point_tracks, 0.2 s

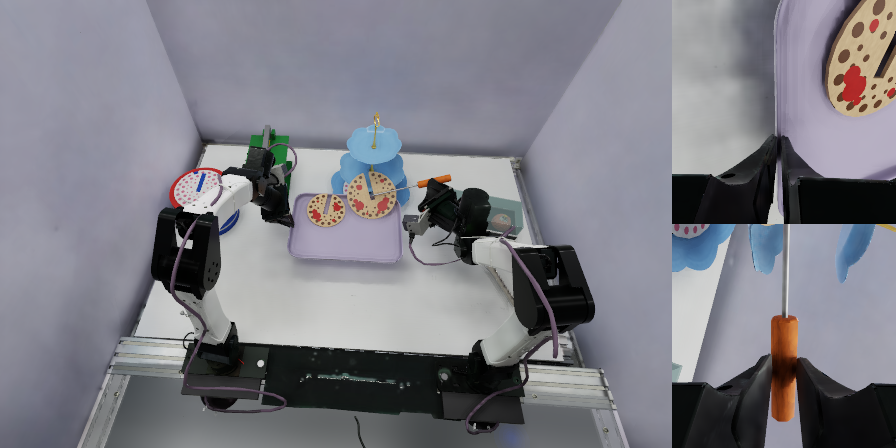R 262 -107 972, -49 -56 67, -32 -60 -74, 20. L -129 -8 992, 39 23 89, 92 -18 -35, 4. Camera 921, 1 -56 -83
0: (462.5, 208.6, 0.892)
1: (431.8, 190.1, 0.986)
2: (430.0, 180.4, 0.957)
10: (266.1, 210.2, 0.885)
11: (294.0, 220.5, 0.988)
12: (286.5, 222.1, 0.996)

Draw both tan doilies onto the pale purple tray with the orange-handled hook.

0: (460.2, 216.3, 0.876)
1: (433.0, 194.1, 0.970)
2: (432.1, 188.9, 0.956)
10: (266.1, 210.1, 0.885)
11: (293.4, 220.6, 0.988)
12: (287.2, 221.9, 0.995)
